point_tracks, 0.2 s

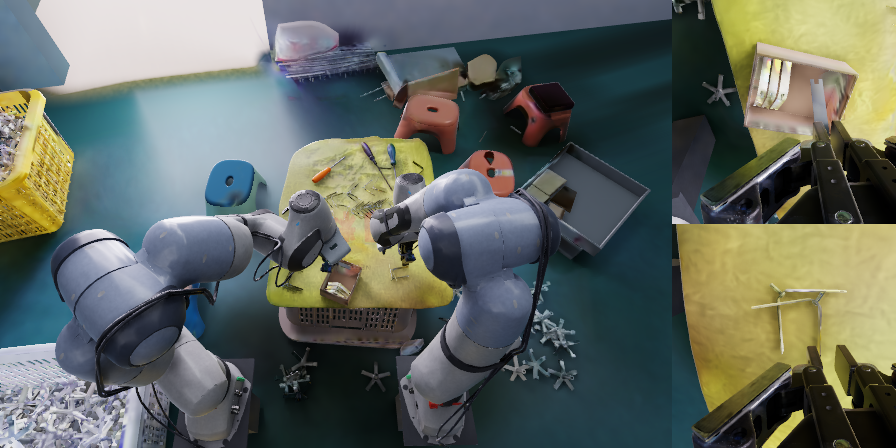R 225 119 1272, 8 70 71, -9 -71 70, 18. L -3 108 1143, 18 46 87, 15 -89 44, 10. Camera 1188, 0 -52 -85
0: (406.6, 235.5, 1.187)
1: (406.1, 264.9, 1.259)
2: (403.5, 255.8, 1.286)
10: (326.5, 243.8, 1.038)
11: (335.6, 255.9, 1.149)
12: (334.1, 265.5, 1.136)

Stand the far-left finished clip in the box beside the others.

0: (406.6, 235.5, 1.187)
1: (406.1, 264.9, 1.259)
2: (403.5, 255.7, 1.286)
10: (326.9, 243.5, 1.040)
11: (335.9, 256.2, 1.150)
12: (334.5, 264.7, 1.139)
